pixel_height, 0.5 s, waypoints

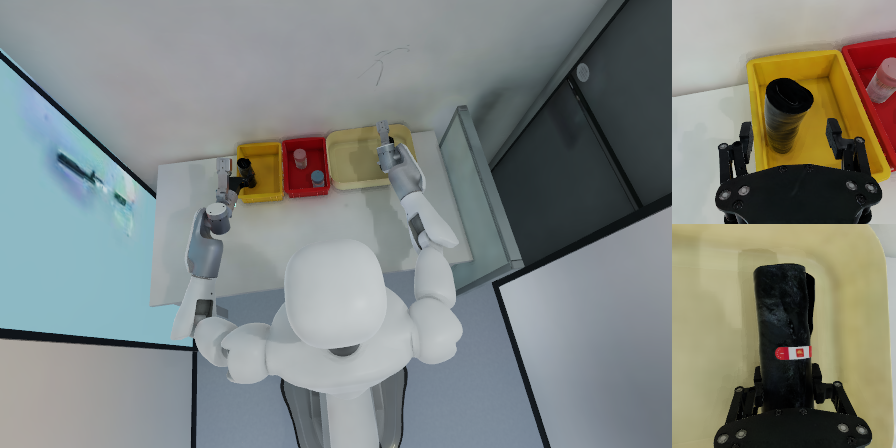R 209 1180 760, 19 83 53, 94 -30 13, 42. L -361 1058 624, 3 45 89, 100 0 -3, 66. Camera 1242, -1 93 38, 100 1 0

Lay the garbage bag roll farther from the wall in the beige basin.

R392160055501500499458 L239174185500500501501
